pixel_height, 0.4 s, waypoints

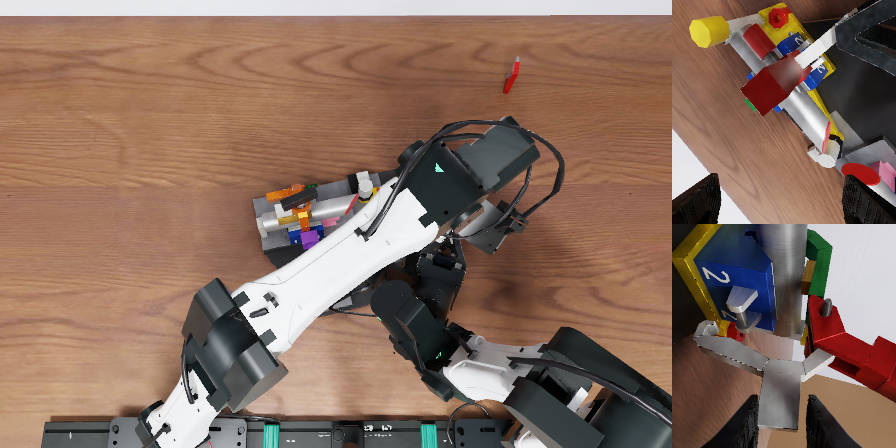R 177 816 251, 37 24 90, 0 -97 26, 24. L 140 709 289, 11 90 41, -53 41 -74, 59. Camera 908, 0 95 32, 100 0 0

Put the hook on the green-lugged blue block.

R451240093501501499508 L437192199500500500501
